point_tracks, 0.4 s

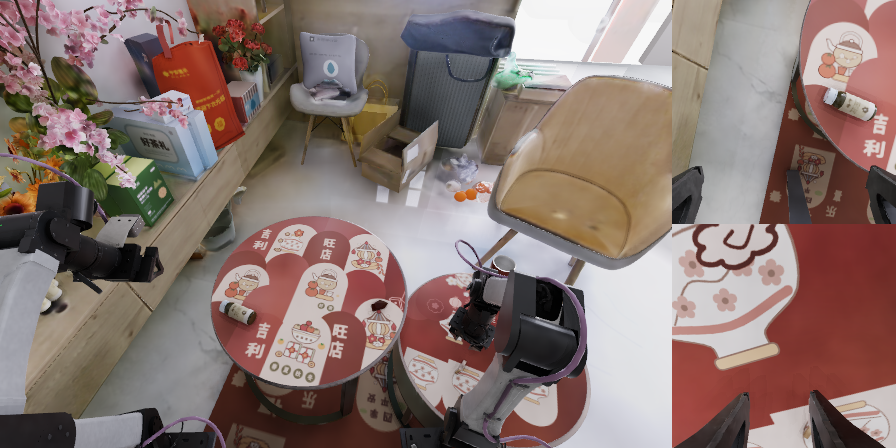R 351 321 836, 3 72 70, 75 44 -49, 34. L -412 94 628, 0 32 95, 100 1 -1, 90. Camera 813, 1 -69 -72
0: (476.9, 319.4, 0.752)
1: (455.0, 335.2, 0.849)
2: (473.7, 347.6, 0.822)
10: (91.3, 256.9, 0.514)
11: (162.4, 270.1, 0.627)
12: (109.4, 269.6, 0.628)

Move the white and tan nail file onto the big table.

0: (477.0, 339.8, 0.727)
1: (454.9, 353.7, 0.824)
2: (473.7, 367.1, 0.797)
10: (91.3, 256.9, 0.514)
11: (162.4, 270.0, 0.627)
12: (109.4, 269.6, 0.628)
